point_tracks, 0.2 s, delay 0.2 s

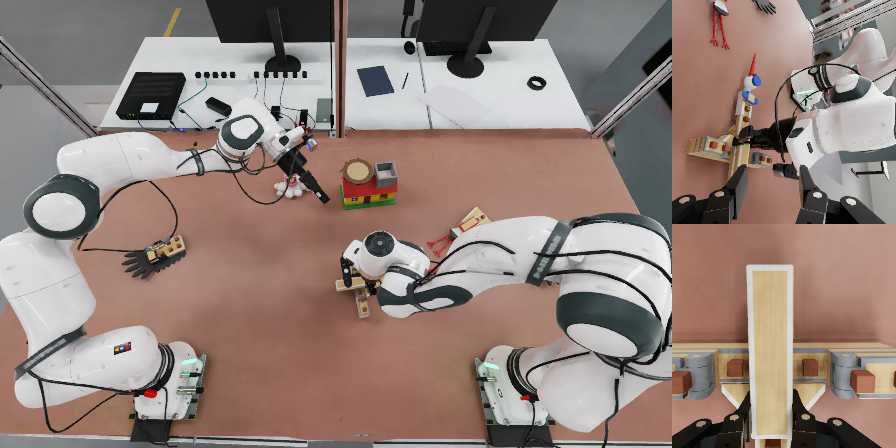R 109 199 1012, 0 44 90, -15 -89 44, 32. L -34 -75 868, 66 74 14, 10 9 -99, 46. Camera 1046, -1 -44 -90
0: (371.0, 271.0, 0.905)
1: (368.8, 288.6, 1.001)
2: (365.9, 274.0, 1.024)
10: (297.5, 168.2, 0.852)
11: (325.3, 199.1, 0.835)
12: (323.9, 198.9, 0.901)

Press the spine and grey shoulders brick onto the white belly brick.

0: (376.6, 264.4, 0.870)
1: (372.7, 278.6, 0.973)
2: (371.4, 272.8, 0.982)
10: (297.4, 168.2, 0.852)
11: (325.2, 199.1, 0.835)
12: (323.9, 198.9, 0.901)
